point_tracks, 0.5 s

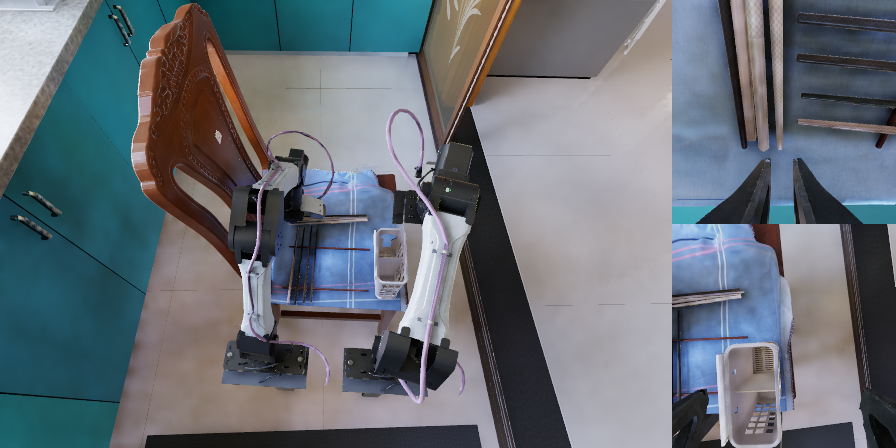R 190 -27 776, 4 4 100, 100 7 -4, 90. L -133 -17 1078, -9 49 87, 4 87 -49, 13. Camera 970, 0 -50 -87
0: (435.4, 206.9, 0.656)
1: (397.2, 210.0, 0.778)
2: (447.1, 213.5, 0.774)
10: (291.9, 196.7, 0.974)
11: (292.4, 223.1, 1.070)
12: (292.7, 213.8, 1.086)

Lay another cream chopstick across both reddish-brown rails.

0: (435.4, 206.9, 0.656)
1: (397.1, 210.0, 0.778)
2: (447.1, 213.5, 0.774)
10: (291.4, 200.1, 0.993)
11: (292.4, 226.3, 1.088)
12: (292.7, 217.4, 1.104)
